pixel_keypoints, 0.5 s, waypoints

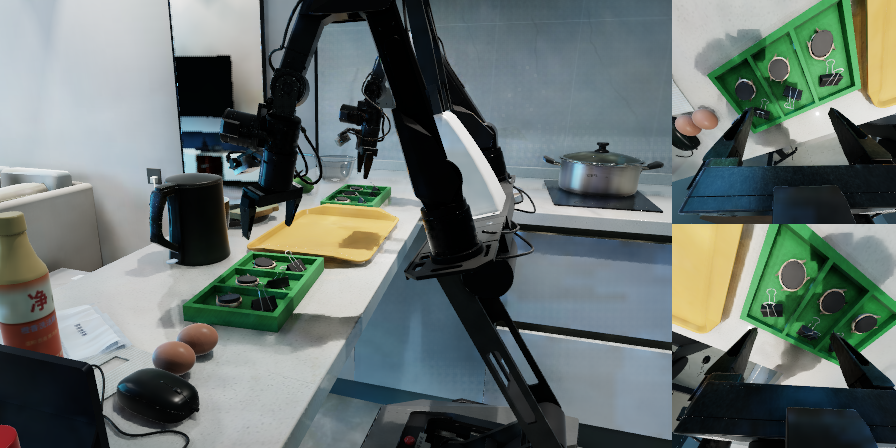R 87 -165 1548, -14 96 26, -14 -28 95, 93. L -122 7 888, -19 89 42, 65 -21 73, 94. Camera 389, 0 -96 -28

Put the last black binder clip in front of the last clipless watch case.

R537355520531416518526406522 L442413500456496502407516498
